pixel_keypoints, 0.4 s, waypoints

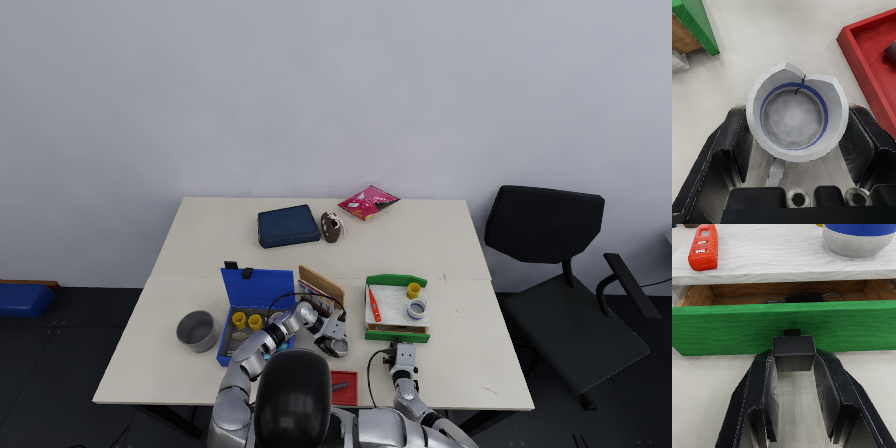R 180 357 990, 5 -47 88, 100 6 -2, 26. L 12 360 987, 63 68 37, -39 69 -60, 52. Camera 1008, 1 -66 -75

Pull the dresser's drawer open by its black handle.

R568787435556724442569726443 L477648500500697504508670496
